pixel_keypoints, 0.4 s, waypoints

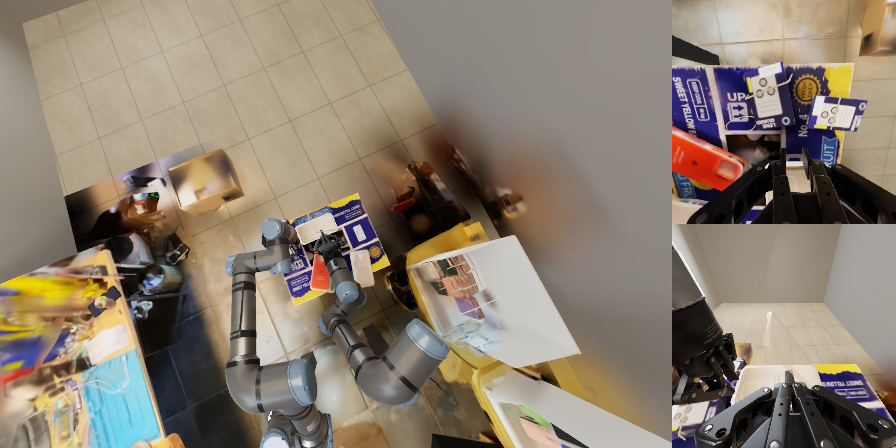R -58 38 1194, -33 -68 65, 92 -39 6, 0. L -181 62 1273, 13 15 98, -39 -90 19, 26. Camera 1343, -1 -19 -98

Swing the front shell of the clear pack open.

R512533488501503489503501489 L453516500459518498461523502
